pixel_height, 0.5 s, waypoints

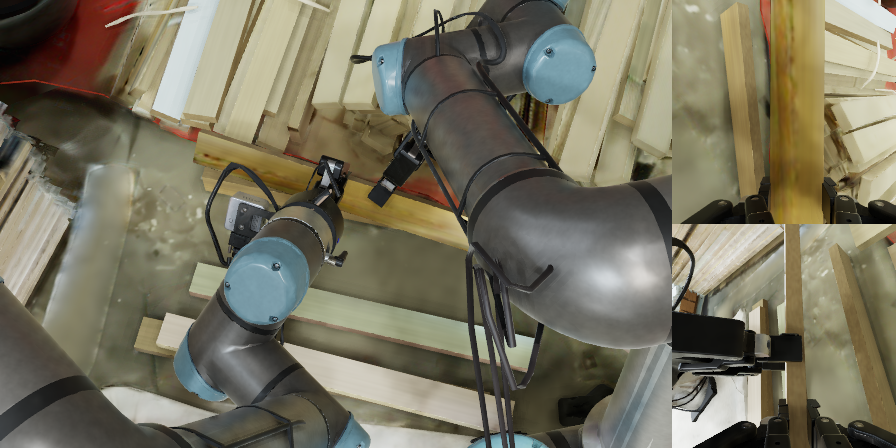R 57 1119 532, -54 67 -51, 23 71 67, 17. L 0 1126 536, 23 71 66, 24 -70 67, 43. Camera 1263, 0 92 40, 100 0 0

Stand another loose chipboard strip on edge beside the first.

R381194143506499497483 L328202156500499500519
